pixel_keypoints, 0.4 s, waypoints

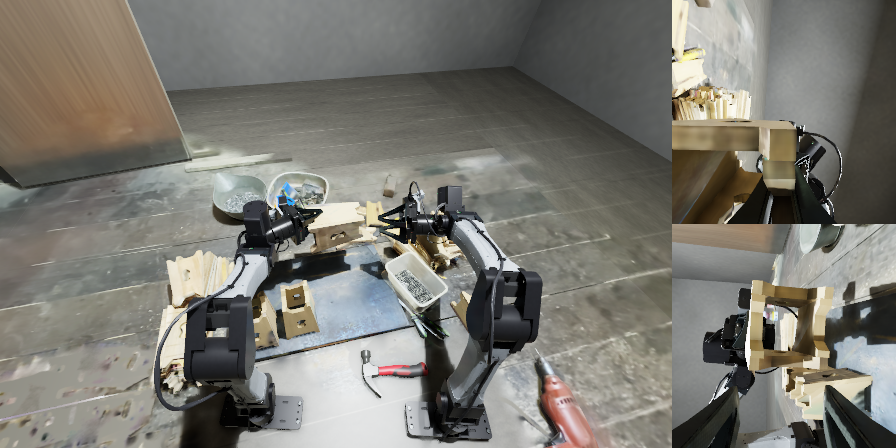R 133 -1 794, -97 -3 24, 18 60 78, 54. L -51 -27 797, 82 -37 44, 2 -74 -67, 12. Camera 862, 2 -67 -75

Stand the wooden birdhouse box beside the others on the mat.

R592498501547485519549508505 L443505493483473483483481474
